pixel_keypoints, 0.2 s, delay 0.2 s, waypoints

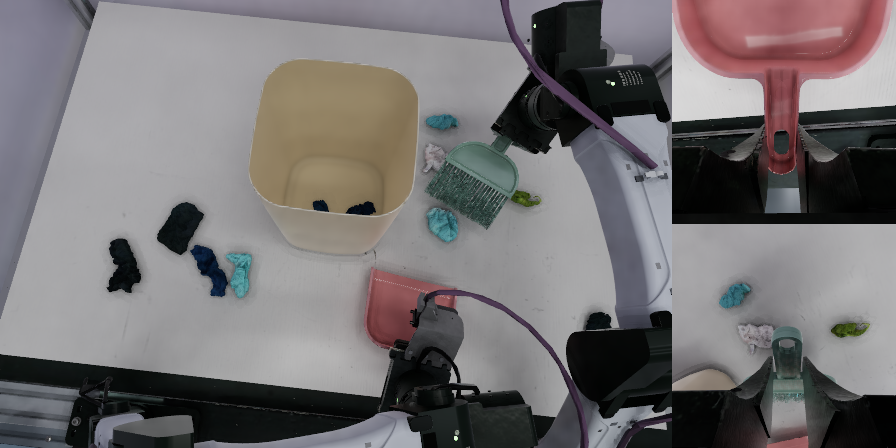R 268 -141 660, 20 -20 96, 83 55 -6, 24. L 95 236 634, 2 -9 100, 97 23 1, 26. Camera 746, 2 -28 -96

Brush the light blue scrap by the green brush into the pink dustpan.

R682344540662330527674336528 L582787529579731523566725525
